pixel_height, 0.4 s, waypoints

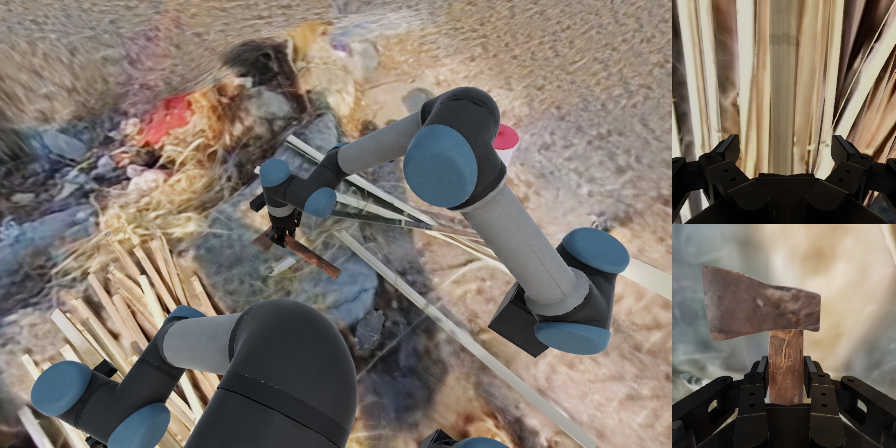R -149 924 644, 0 100 0, 62 0 79, 29. L -408 874 136, 2 100 -1, 62 0 78, 85. Camera 1042, 0 80 60, 100 0 0

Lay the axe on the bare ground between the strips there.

R287235136500500500471 L143423167500500500499
